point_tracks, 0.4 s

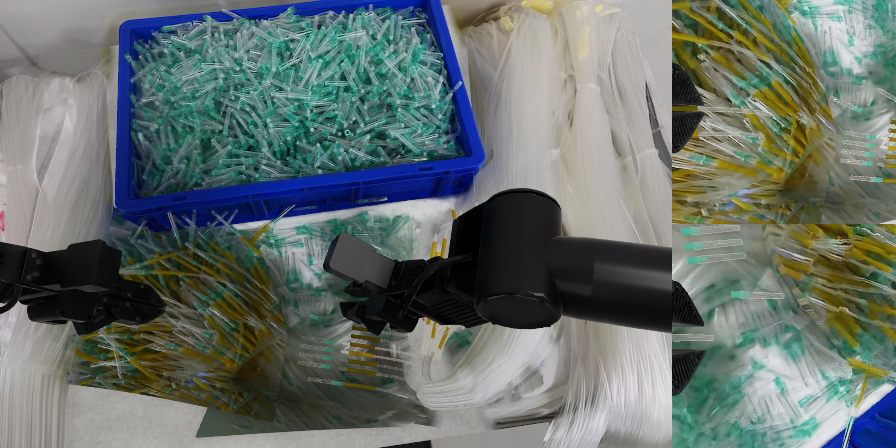R 25 118 756, -41 18 90, 36 -87 33, 17. L -261 119 688, 44 32 84, 0 93 -36, 4. Camera 803, 0 -36 -93
0: (391.0, 296.6, 0.649)
1: (347.8, 310.8, 0.750)
2: (356.0, 289.0, 0.762)
10: (77.5, 290.6, 0.587)
11: (151.2, 316.1, 0.684)
12: (153.4, 299.5, 0.693)

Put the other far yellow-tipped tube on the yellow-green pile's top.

0: (385.9, 297.8, 0.663)
1: (344.1, 311.8, 0.764)
2: (352.3, 289.9, 0.776)
10: (83.3, 293.8, 0.602)
11: (154.6, 317.2, 0.699)
12: (156.3, 303.5, 0.707)
